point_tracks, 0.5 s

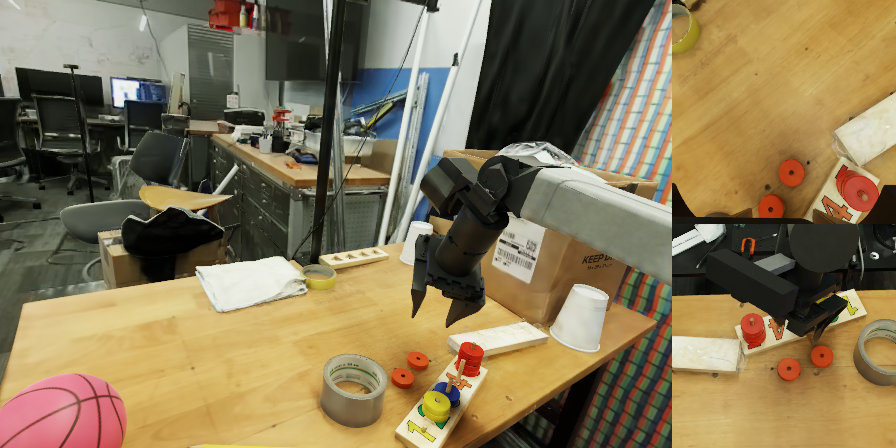R 148 143 566, -15 65 74, 97 26 -3, 52. Camera 409, 10 -94 -32
0: (463.5, 273.5, 0.477)
1: (409.5, 310.1, 0.568)
2: (454.6, 322.4, 0.565)

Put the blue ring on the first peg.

0: (476.4, 291.9, 0.435)
1: (428.1, 335.0, 0.526)
2: (479.3, 353.6, 0.506)
